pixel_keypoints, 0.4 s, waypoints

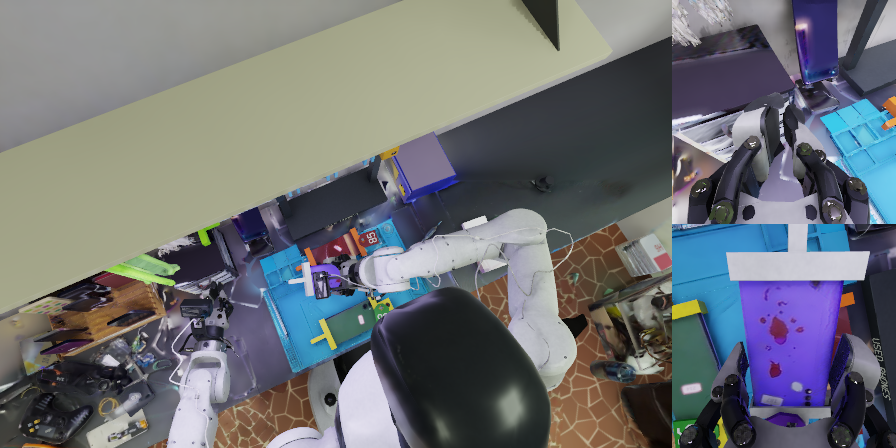R -13 149 1126, -60 17 78, -15 -98 10, 83. L -312 165 1050, -4 -87 50, 100 -3 3, 0. Camera 1228, 0 -27 -96

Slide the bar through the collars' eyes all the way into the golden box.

R530574506490580483497538478 L390653461389579430381581429
